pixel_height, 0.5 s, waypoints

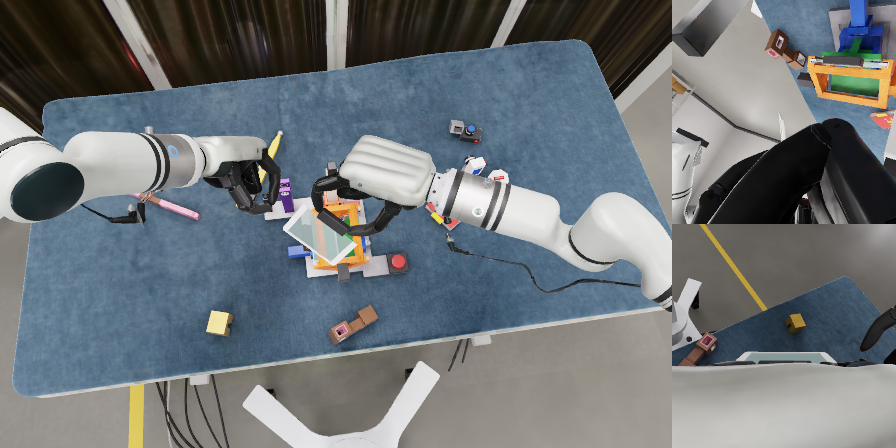R 1 530 210, -60 61 -52, -79 -37 48, 43, tips -20 93 115, -35 128 136, -30 86 77, -42 86 60, -61 81 54. L -88 536 229, 63 60 -49, 26 42 87, 8, tips 7 96 104, 32 108 137, 31 83 84, 45 84 67, 61 81 58. Camera 760, 0 93 36, 100 0 0

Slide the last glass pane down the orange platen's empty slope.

R350205238480508477457t500500500r500500500 L217211229524494495507t500500500i500500500
